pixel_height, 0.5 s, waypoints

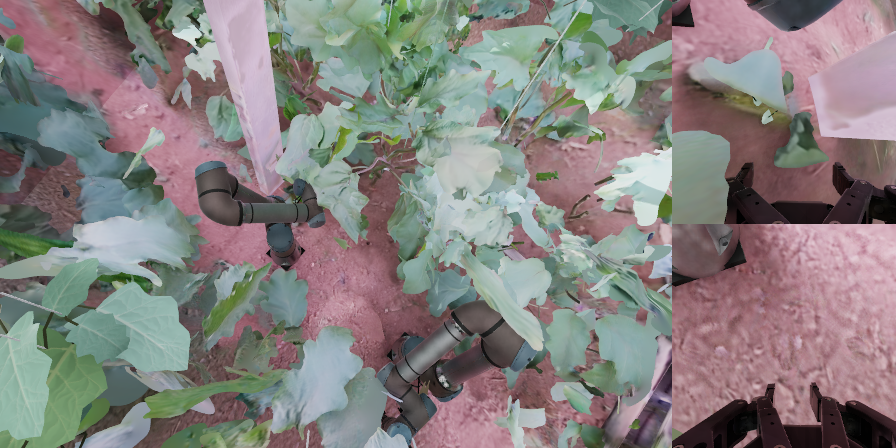R 202 1670 -171, -1 100 1, 53 2 -85, 42. L -149 1647 869, -44 81 38, -45 -57 68, 87. Camera 1758, 0 92 38, 100 0 0

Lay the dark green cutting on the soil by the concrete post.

done
